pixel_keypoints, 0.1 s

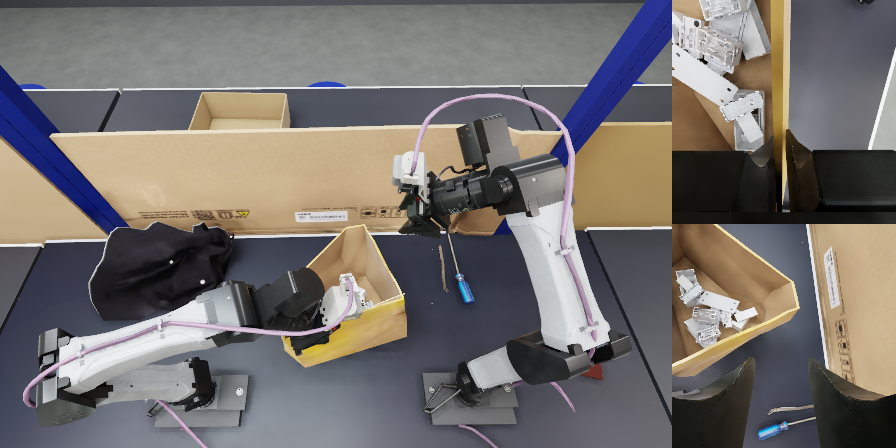R 126 -12 658, -77 18 62, 11 -91 40, 46. L -22 229 707, 65 36 66, 23 74 -63, 5. Camera 922, 0 -53 -85

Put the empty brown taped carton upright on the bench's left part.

R649476517587511549597464546 L445648471502653462498642459
